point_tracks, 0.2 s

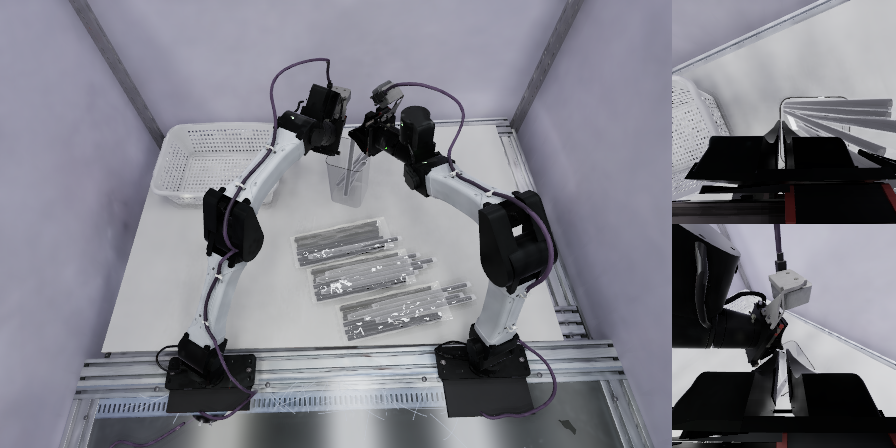R 45 -221 933, -68 -54 49, 73 -52 44, 8. L -9 -201 1025, 27 -19 94, 94 28 -21, 2. Camera 937, -4 -52 -85
0: (392.4, 154.4, 0.873)
1: (350.5, 134.3, 0.927)
2: (358.9, 129.4, 0.939)
10: (318.4, 147.9, 0.912)
11: (336.7, 148.9, 1.023)
12: (328.8, 146.9, 1.027)

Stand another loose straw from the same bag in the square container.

0: (391.1, 156.3, 0.885)
1: (351.5, 133.9, 0.937)
2: (357.5, 130.2, 0.945)
10: (319.0, 148.4, 0.914)
11: (336.7, 149.1, 1.025)
12: (329.6, 147.3, 1.029)
